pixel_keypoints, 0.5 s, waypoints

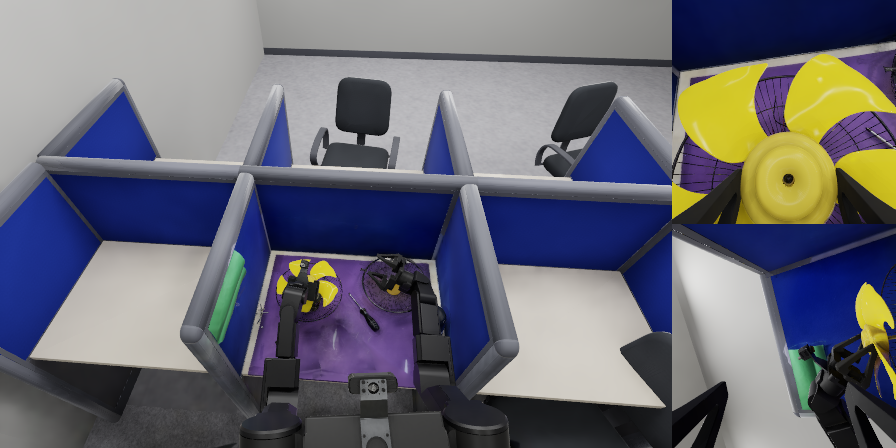R 140 147 1247, -91 -42 7, -31 76 57, 85. L -107 220 1305, 16 -8 98, 97 17 -15, 65. Camera 1304, 0 -65 -76

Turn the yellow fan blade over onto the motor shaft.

R570583500546544498533578502 L464603512477593514467591509
